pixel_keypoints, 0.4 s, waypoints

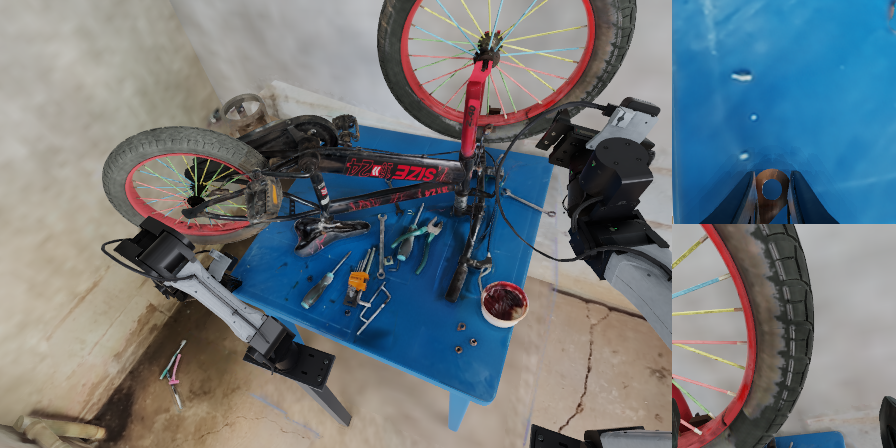R 427 -173 622, 33 -82 47, 94 31 -12, 97. L -302 175 1128, 51 1 86, 80 35 -48, 17. Camera 960, -18 -58 -79

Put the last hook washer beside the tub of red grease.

R753426497717331499792361497 L363591479398584486392578479
